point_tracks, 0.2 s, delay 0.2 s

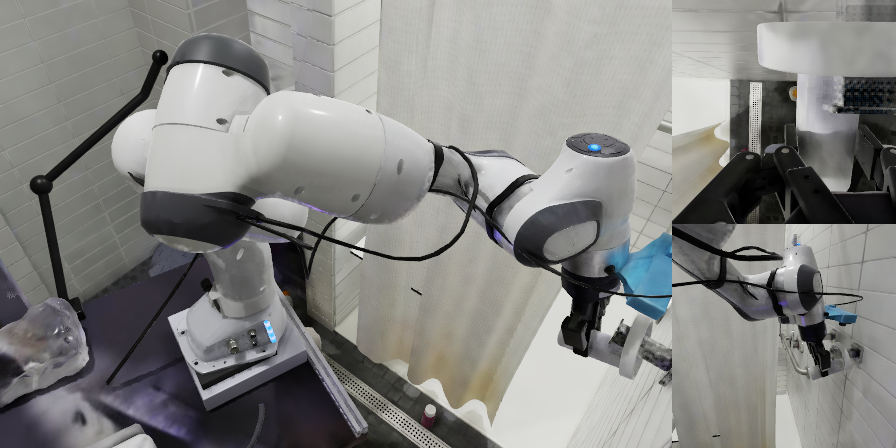R 384 175 803, 24 79 56, -62 57 -53, 42. Camera 1370, 0 -72 -70
0: (589.7, 281.1, 0.736)
1: (594.8, 324.8, 0.820)
2: (579.9, 352.7, 0.787)

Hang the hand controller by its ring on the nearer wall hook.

0: (582.1, 287.6, 0.750)
1: (596.8, 345.2, 0.806)
2: (591.5, 354.8, 0.794)
